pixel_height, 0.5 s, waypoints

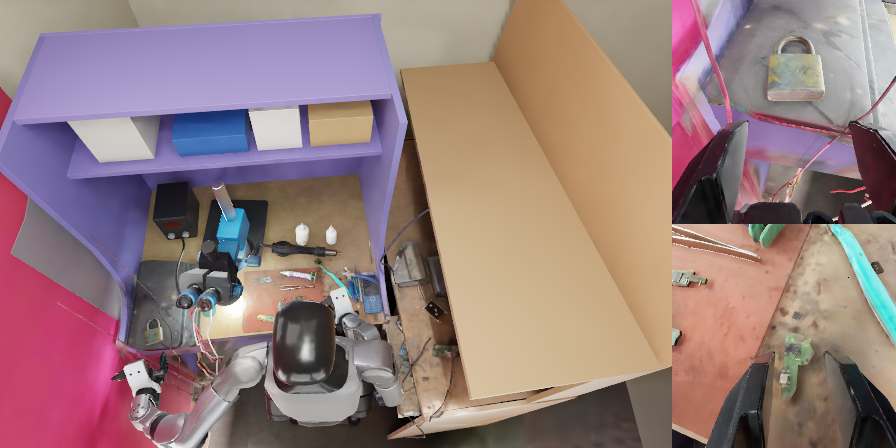R -1 1184 396, -34 70 63, 91 8 40, 28. L -499 1140 230, -24 44 87, 96 -1 26, 57. Camera 1204, 0 87 50, 100 0 0

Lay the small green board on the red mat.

R334308004498499500501 L151358064500500500501
